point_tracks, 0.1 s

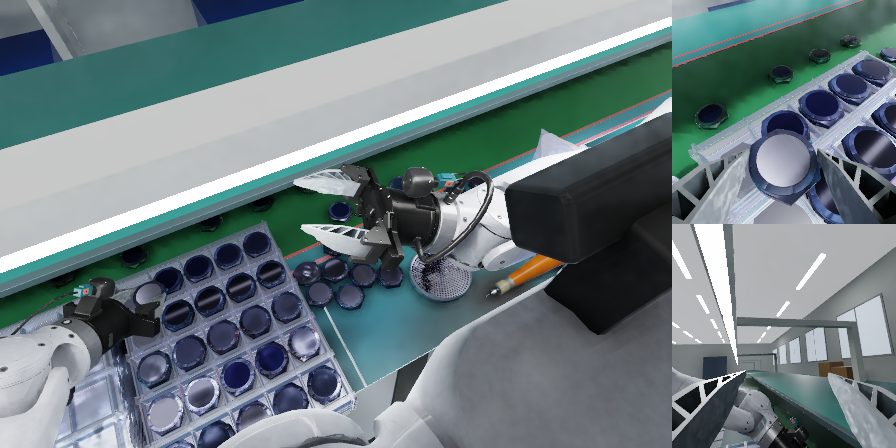R -30 -21 427, -91 -13 -40, -17 -75 64, 65. L -318 124 665, 12 -24 96, 99 15 -8, 53. Camera 727, 0 -58 -82
0: (401.6, 219.4, 0.475)
1: (313.1, 235.0, 0.400)
2: (303.1, 178.1, 0.454)
10: (96.8, 333.6, 0.549)
11: (167.5, 301.3, 0.662)
12: (126.2, 294.1, 0.668)

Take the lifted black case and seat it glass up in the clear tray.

0: (401.6, 219.2, 0.475)
1: (313.1, 235.2, 0.400)
2: (303.0, 177.6, 0.454)
10: (77.1, 335.0, 0.544)
11: (136.0, 302.8, 0.662)
12: (117.2, 298.5, 0.662)
